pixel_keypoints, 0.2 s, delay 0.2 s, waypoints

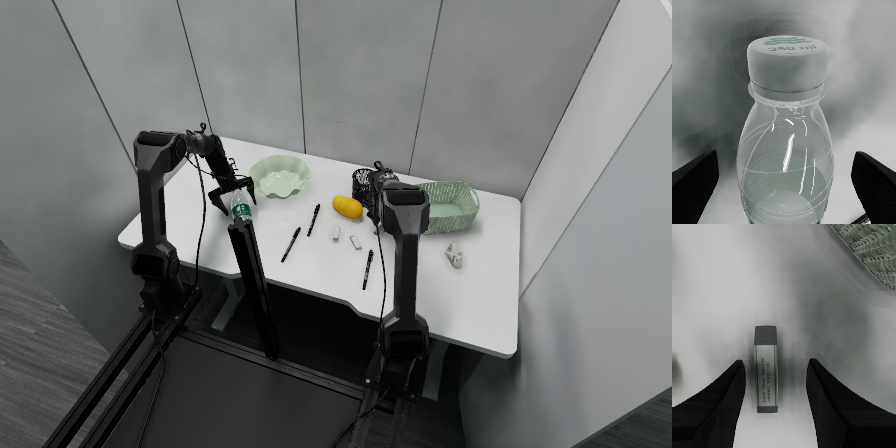R 149 4 1244, 13 55 82, 78 46 -42, 40. L -311 -59 1294, 28 78 57, 93 -36 4, 91. Camera 945, 0 -68 -74

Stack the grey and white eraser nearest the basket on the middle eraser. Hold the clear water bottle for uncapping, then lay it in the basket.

R545472508539499506553510510 L389426500419465499390481500
